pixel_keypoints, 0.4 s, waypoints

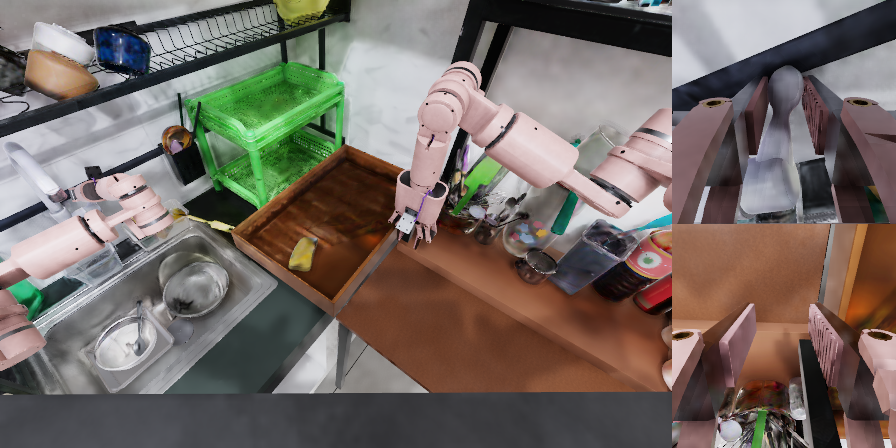R 167 34 666, 8 55 83, -80 -45 38, 35. L -614 -78 726, -76 -3 65, 64 -26 73, 23. Base. Camera 711, 2 -67 -75

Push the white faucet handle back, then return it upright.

R580475501584532498561513503 L269452491263447481245452487 B500500499
